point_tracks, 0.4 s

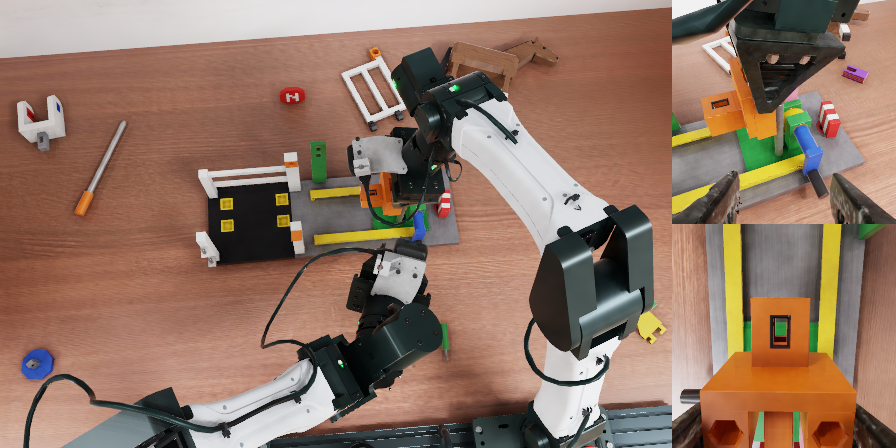R 93 -59 853, -26 34 90, -10 -94 32, 58. L 87 45 781, 24 -70 67, 96 26 -8, 40. Camera 910, 1 -33 -94
0: (428.6, 149.4, 0.745)
1: (399.8, 208.9, 0.841)
2: (393.1, 162.3, 0.866)
10: (381.8, 326.0, 0.700)
11: (418.6, 261.4, 0.778)
12: (377.0, 250.2, 0.783)

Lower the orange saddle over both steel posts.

0: (426.2, 161.0, 0.775)
1: (397.2, 212.9, 0.873)
2: (391.9, 175.7, 0.893)
10: (381.8, 326.0, 0.700)
11: (418.4, 261.3, 0.778)
12: (376.9, 250.2, 0.783)
